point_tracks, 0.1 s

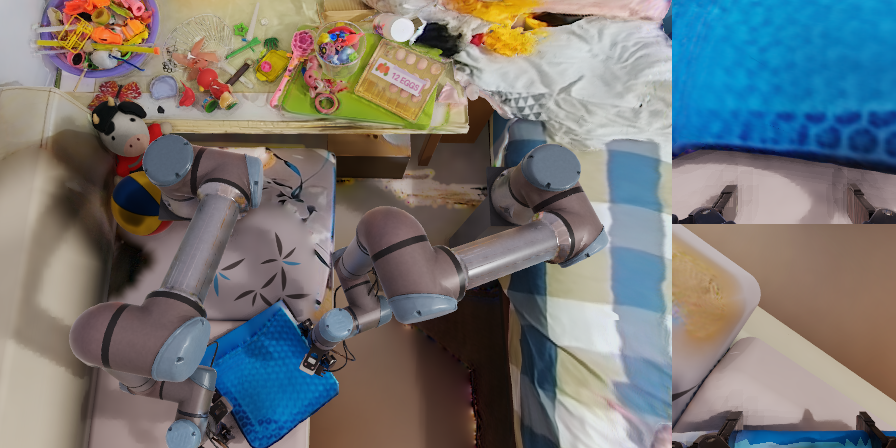R -72 368 1583, -25 41 88, 55 81 -22, 88. L -331 547 1533, 6 20 98, 66 72 -19, 87. Camera 2004, 0 -26 -97
0: (320.6, 340.3, 1.478)
1: (301.6, 333.8, 1.595)
2: (321.4, 365.1, 1.571)
10: (207.0, 423.4, 1.415)
11: (231.4, 431.5, 1.523)
12: (208.0, 401.6, 1.543)

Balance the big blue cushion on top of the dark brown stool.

0: (319.5, 341.3, 1.477)
1: (300.5, 334.8, 1.594)
2: (320.3, 366.2, 1.570)
10: (208.7, 421.8, 1.418)
11: (233.0, 429.8, 1.525)
12: (209.6, 400.1, 1.546)
